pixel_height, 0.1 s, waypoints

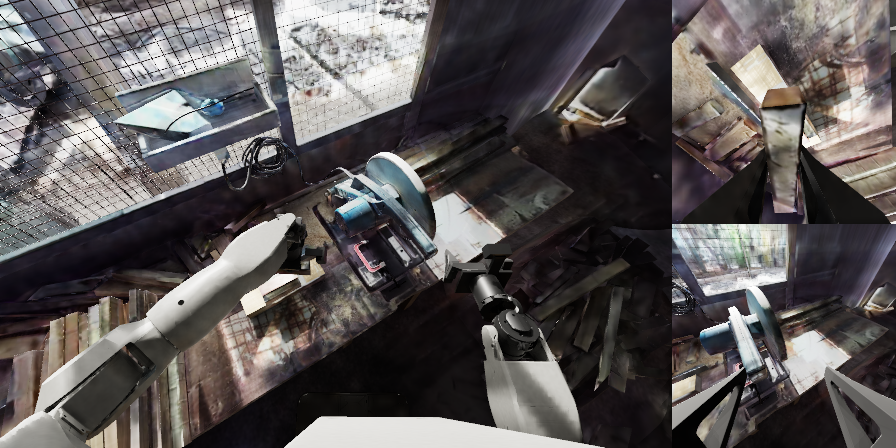R 305 589 292, 0 35 94, 100 1 0, 89. L -150 765 343, -14 99 -2, -4 -2 -100, 31. Base. Camera 949, -1 84 54, 100 1 0

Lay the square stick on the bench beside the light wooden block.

L299271175501479499469 B500500500
